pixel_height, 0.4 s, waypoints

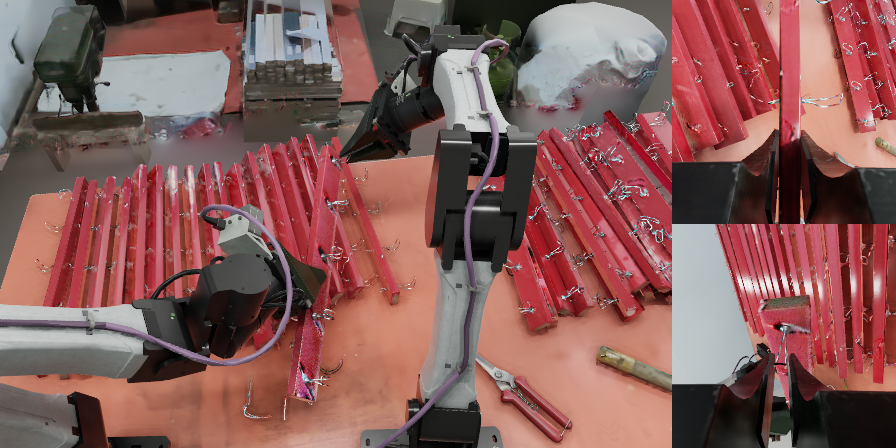R 23 550 596, -76 63 19, 62 78 -8, 11. L -34 610 398, 46 31 83, 76 -62 -19, 15. Camera 764, 0 78 63, 100 0 0

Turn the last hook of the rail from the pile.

R352153214584429478495 L314274155500501499485
